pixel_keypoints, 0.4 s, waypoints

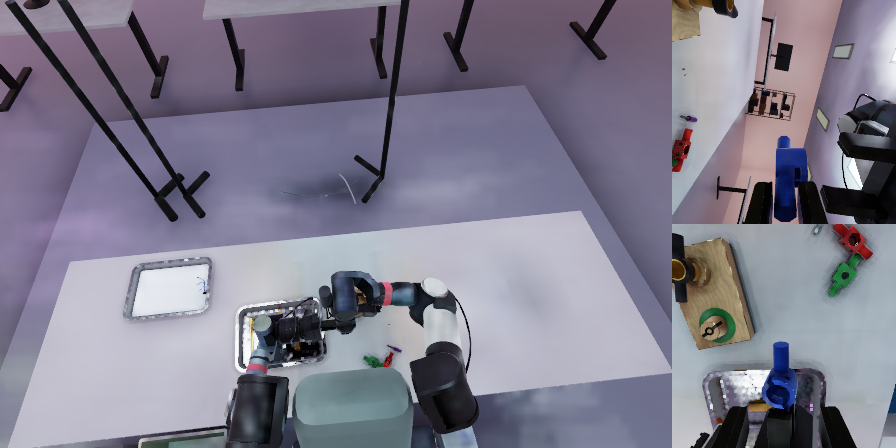R 30 328 1207, 3 53 85, 10 84 -53, 44. L -3 356 1248, 99 -12 2, -7 -67 -74, 13. Camera 1422, -2 -53 -85

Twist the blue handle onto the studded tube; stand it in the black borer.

R507625499507627501509658497 L466657500499646510499655491
